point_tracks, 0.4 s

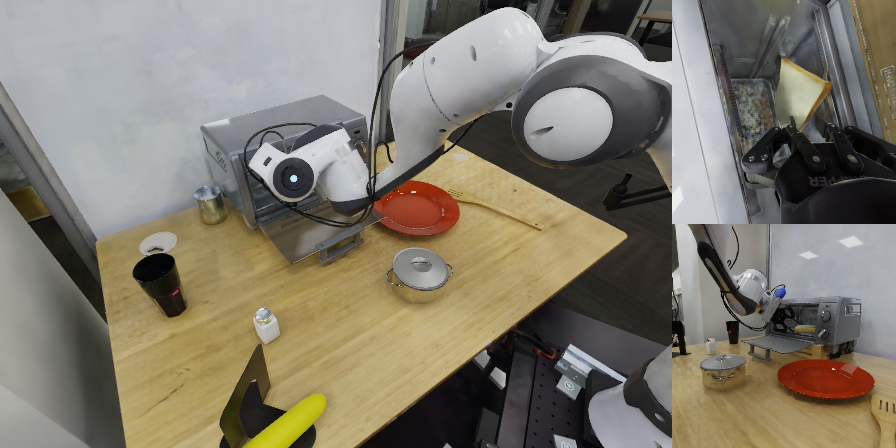R -130 -118 902, -17 -12 98, 12 98 14, 41. Camera 615, 0 -76 -65
0: (288.7, 179.3, 0.785)
1: (285.7, 168.0, 0.898)
2: (288.8, 191.1, 0.906)

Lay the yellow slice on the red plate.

0: (287.1, 175.3, 0.791)
1: (283.2, 169.7, 0.907)
2: (286.9, 192.4, 0.910)
